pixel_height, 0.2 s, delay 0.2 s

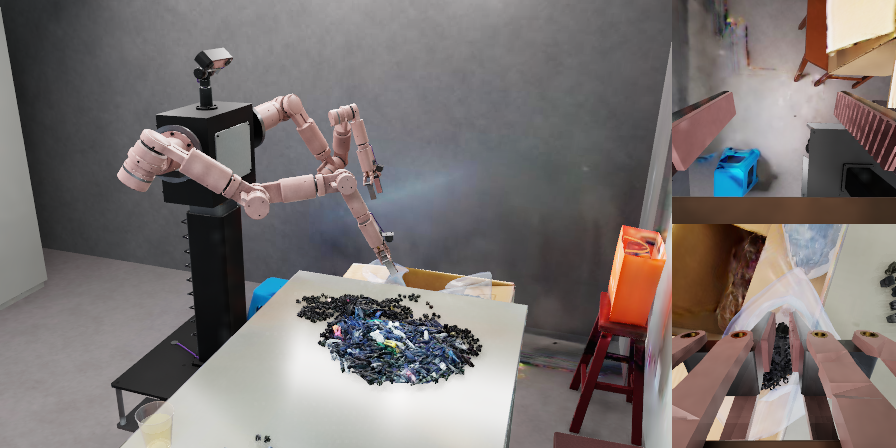R 174 790 1750, 48 88 -1, -3 0 -100, 12. L 156 715 2264, 28 95 -11, -32 -2 -95, 81. Camera 821, 0 34 94, 100 0 0

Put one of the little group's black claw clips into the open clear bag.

R393274019500500500512
